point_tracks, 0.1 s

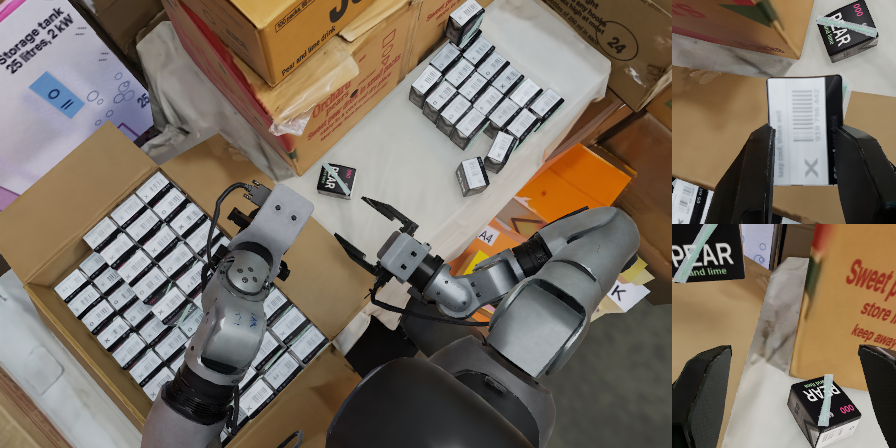R 27 -5 732, -77 -59 22, 61 -79 0, 57. L -79 -8 679, 14 -46 88, 82 55 16, 24. Camera 854, 0 -19 -98
0: (425.1, 273.0, 0.705)
1: (338.5, 242.1, 0.732)
2: (372.0, 198.3, 0.732)
10: (247.9, 267.1, 0.574)
11: (289.1, 227.2, 0.682)
12: (260.5, 208.2, 0.675)

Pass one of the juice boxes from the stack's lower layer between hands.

0: (475.5, 264.6, 0.705)
1: (387.9, 232.8, 0.736)
2: (422.7, 190.6, 0.742)
10: (212.9, 287.9, 0.562)
11: (262.7, 249.0, 0.672)
12: (238.4, 230.9, 0.668)
